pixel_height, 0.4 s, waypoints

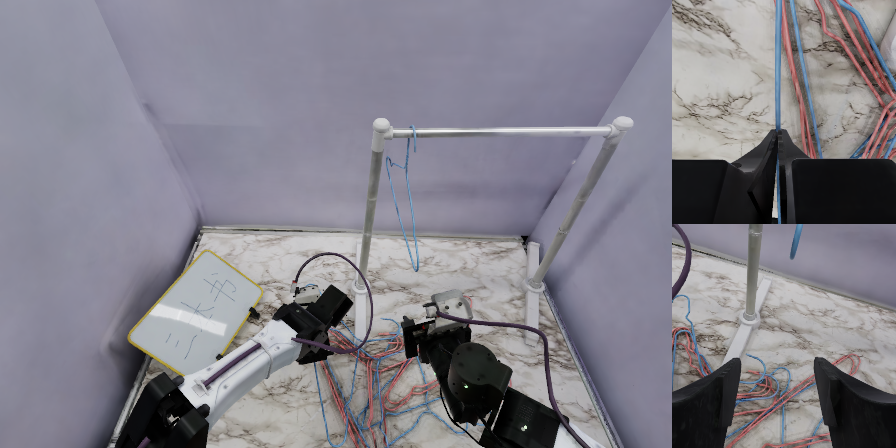R 171 590 331, -17 13 98, 96 -18 19, 62. L -46 787 341, -6 91 42, 98 -3 21, 3. Camera 896, 1 72 69, 100 -1 0

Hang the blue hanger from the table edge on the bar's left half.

R422324279521473472501 L311349134498545497497
